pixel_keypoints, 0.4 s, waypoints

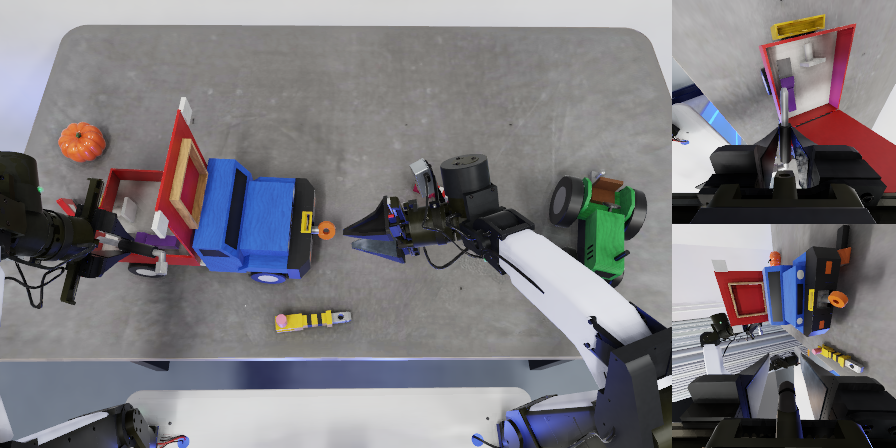R 28 22 706, -95 17 28, 32 46 83, 40. L -310 32 698, 31 14 94, 21 -97 7, 17. Camera 835, 1 -41 -91

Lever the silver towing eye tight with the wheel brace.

R608538356509521330513573313 L263611365358563348357585360
